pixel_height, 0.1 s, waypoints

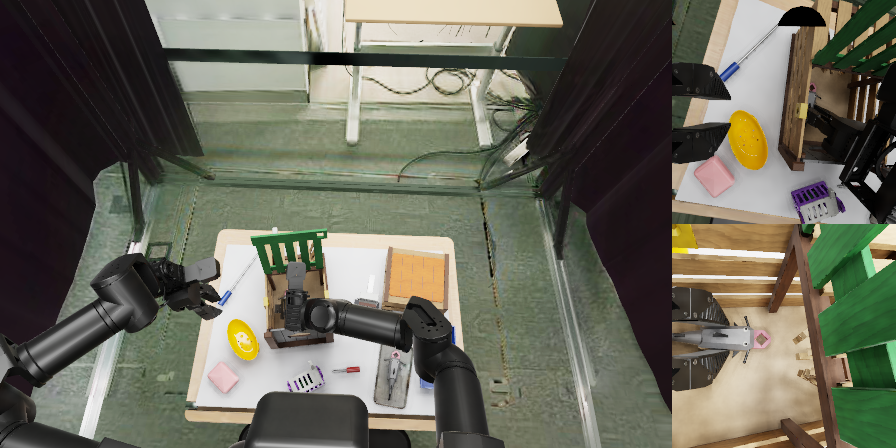R -147 1264 377, -24 93 28, 97 24 5, 28. L -319 1090 334, 25 97 6, 22 0 -98, 27. Camera 1292, 0 88 47, 100 0 0

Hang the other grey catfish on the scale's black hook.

R288308032500500500472 L215305203500500500499
